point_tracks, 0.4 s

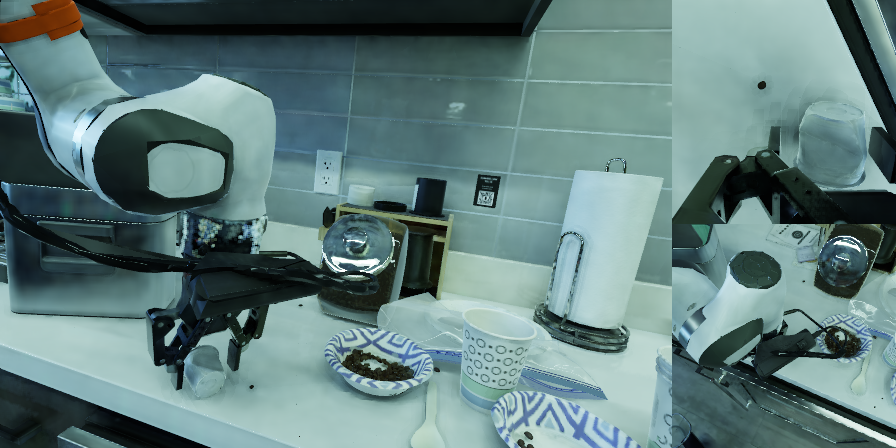R -164 187 450, -19 94 27, -75 4 -66, 68. Camera 300, 10 -98 -18
0: (215.8, 286.7, 0.417)
1: (238.5, 361.4, 0.479)
2: (169.5, 382.9, 0.421)

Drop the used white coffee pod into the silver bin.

0: (213.8, 287.6, 0.414)
1: (237.0, 362.5, 0.476)
2: (167.2, 384.6, 0.418)
